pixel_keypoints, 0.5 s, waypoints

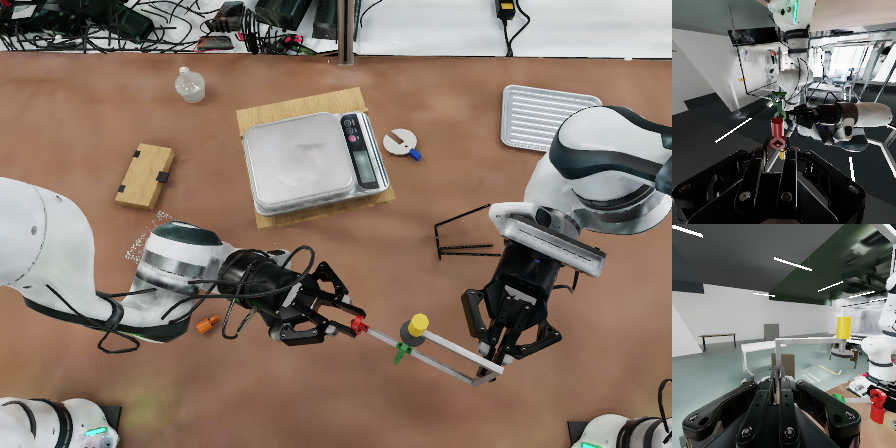R 190 180 591, -47 80 -36, -88 -42 21, 8. L 23 137 672, 83 24 -50, 46 -81 37, 26. Camera 1023, -1 -42 -91

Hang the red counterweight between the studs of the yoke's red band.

R683594500659721501644710499 L455607499524637491519656505
